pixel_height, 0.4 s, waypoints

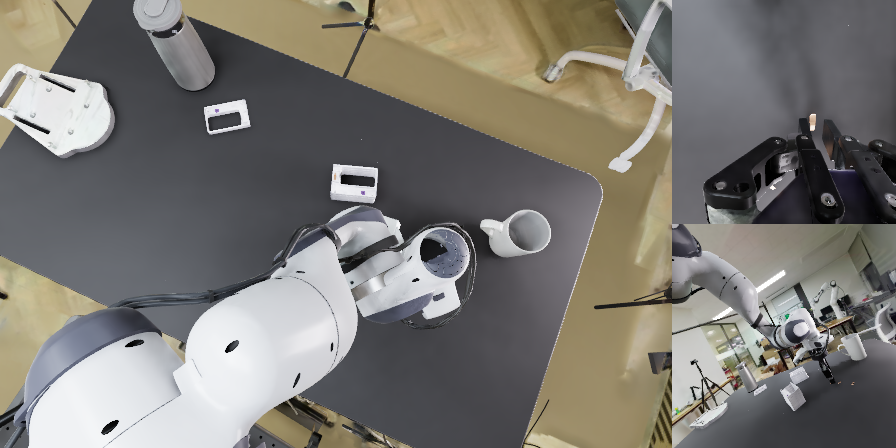R 151 946 84, 1 100 0, 41 -1 91, 19. Camera 964, 0 98 20, 100 0 0

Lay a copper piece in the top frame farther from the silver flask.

R406274016499494501501
